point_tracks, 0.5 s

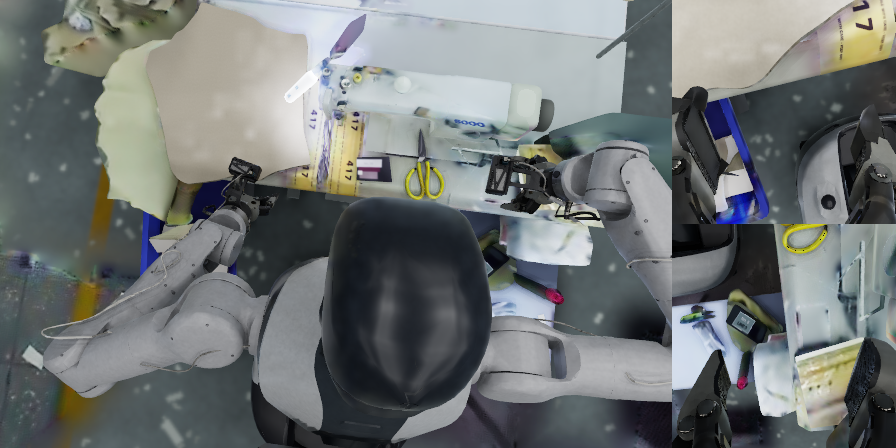R 356 -78 956, -36 -1 93, 23 -97 7, 84. L -194 -88 1176, 24 -52 82, 94 34 -5, 86. Camera 1516, -1 -8 -100
0: (554.9, 182.3, 0.844)
1: (503.5, 210.9, 0.953)
2: (513.6, 162.0, 0.960)
10: (240.0, 213.0, 1.077)
11: (278.7, 196.5, 1.173)
12: (239.9, 182.2, 1.179)

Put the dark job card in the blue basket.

0: (554.9, 182.3, 0.844)
1: (503.4, 210.9, 0.953)
2: (513.5, 162.1, 0.960)
10: (275.4, 185.4, 1.072)
11: (314.6, 191.1, 1.171)
12: (289.3, 157.4, 1.174)
